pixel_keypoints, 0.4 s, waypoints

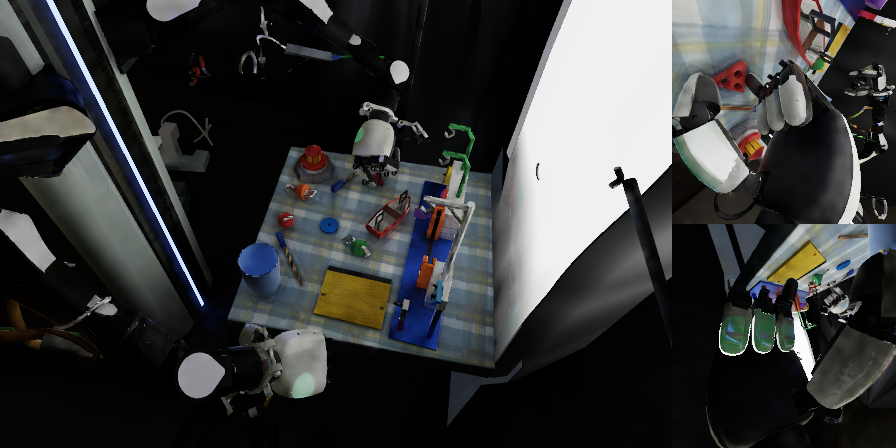R -95 188 740, -16 -43 89, -93 -23 -28, 66, tips 47 123 71, 58 37 85, 27 85 -4, 45 78 -12, 57 81 -32. L 101 -119 1101, -25 53 81, -35 73 -58, 35, tips 37 -103 73, 40 -46 80, 18 -76 6, 34 -76 -8, 48 -75 -21. Camera 815, 0 -61 -79

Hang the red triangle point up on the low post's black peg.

R447750500470675501416663499t500499500i500501500 L556376478535434484541418477
